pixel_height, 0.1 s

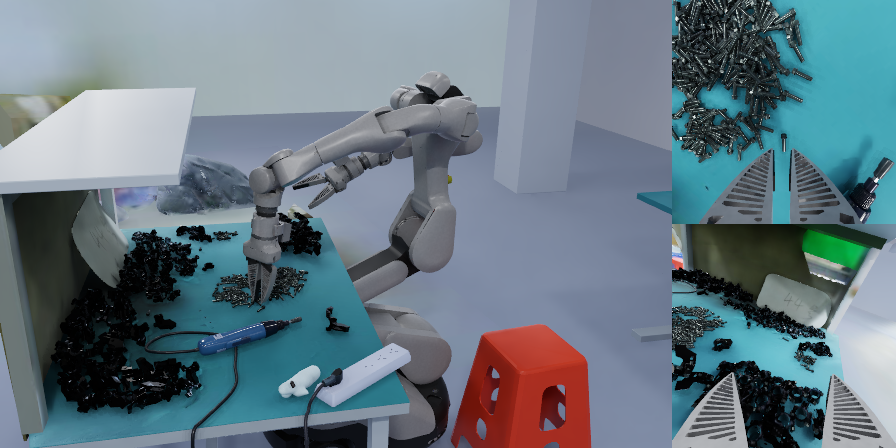R -118 656 2084, -85 41 -34, -47 -28 84, 119. L -210 764 1513, -11 99 -4, 83 8 -55, 21. Camera 810, 0 34 94, 100 0 0

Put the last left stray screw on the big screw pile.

L261298039500500500496
